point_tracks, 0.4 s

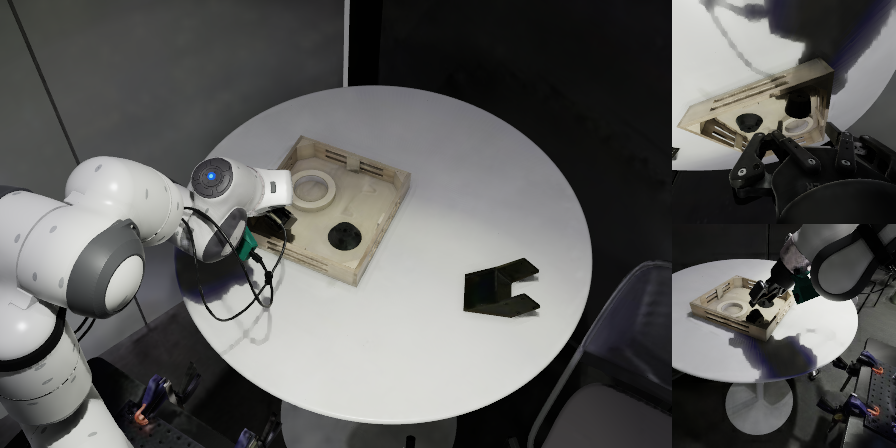R -126 -39 1442, 21 10 97, -73 -64 23, 72. Camera 1220, 0 -61 -80
0: (256.9, 197.4, 1.325)
1: (291.3, 219.4, 1.431)
2: (259.9, 191.3, 1.452)

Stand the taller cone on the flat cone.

0: (259.5, 205.5, 1.353)
1: (293.1, 226.7, 1.459)
2: (262.1, 198.7, 1.480)
